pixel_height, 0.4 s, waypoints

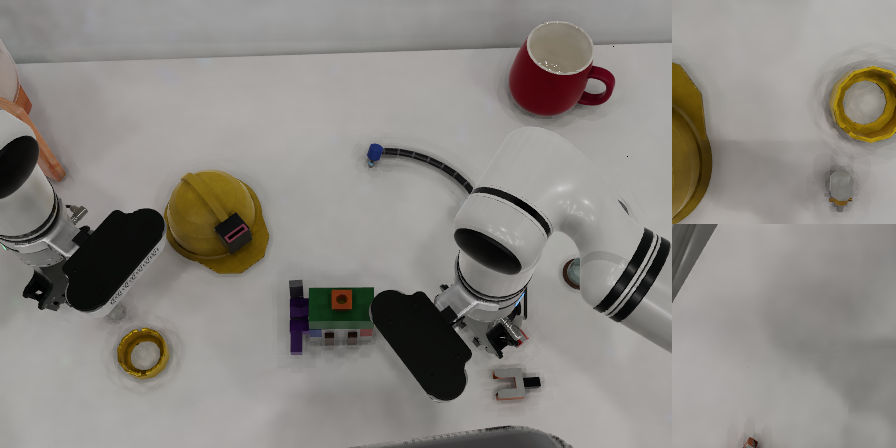R 145 745 233, 10 99 7, -58 0 81, 18. L -273 727 277, -12 99 8, -57 0 -82, 31. Camera 775, 0 90 43, 100 0 0

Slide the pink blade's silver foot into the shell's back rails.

R474327030500500500516 L077283048500500500499
